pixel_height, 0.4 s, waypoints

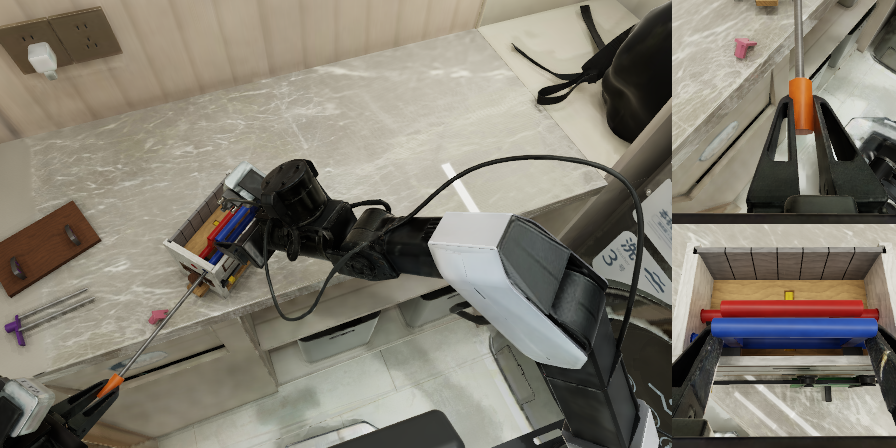R -140 553 338, -73 52 43, 51 0 86, 87. L -289 579 106, 44 50 75, 86 0 -51, 14. Camera 675, 0 85 52, 100 0 0

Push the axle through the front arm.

R241223123500500500459 L107387098501500500486
